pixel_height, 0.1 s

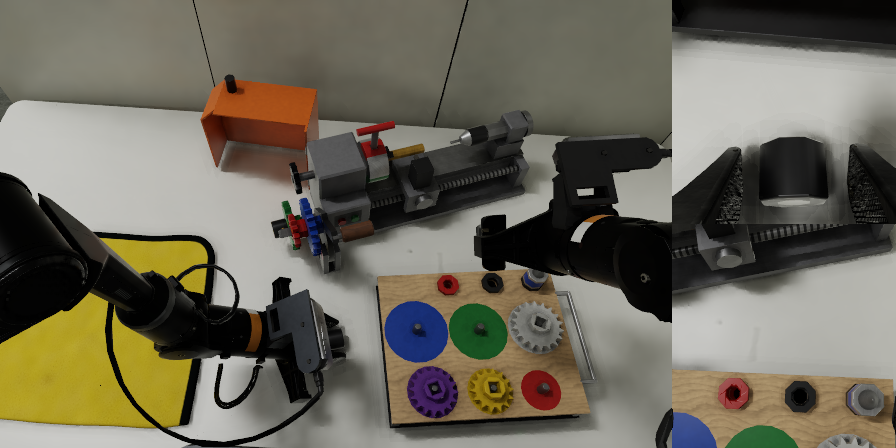R 210 496 281, -10 81 58, 99 5 11, 92. L -5 691 222, 76 64 15, 20 -1 -98, 42. Camera 708, 0 86 51, 100 0 0

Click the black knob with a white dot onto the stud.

R525232212500500500501 L333340017500500500495
